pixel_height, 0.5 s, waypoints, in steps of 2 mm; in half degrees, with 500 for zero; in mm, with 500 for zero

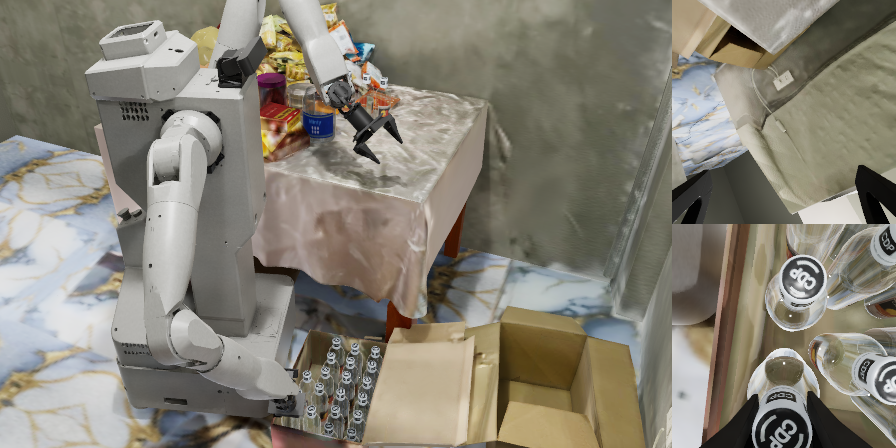R -139 1498 1193, 3 91 41, 99 1 -10, 29. L 148 801 1539, 67 62 -40, 72 -45 52, 88. Camera 1678, 0 56 83, 100 0 0

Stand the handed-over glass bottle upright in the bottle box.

R289416077500500500471 L386154433502501504501
